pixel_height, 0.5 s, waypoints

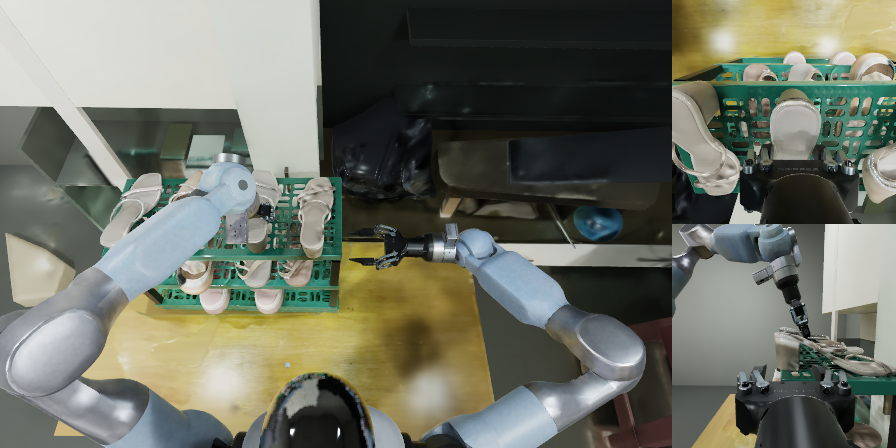R 46 877 437, -100 0 2, 2 -1 100, 69. L -188 867 506, 0 94 34, -100 -1 1, 56. Camera 1361, 1 87 49, 100 -1 0

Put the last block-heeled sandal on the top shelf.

R353246484500500500501 L259221487500500499459
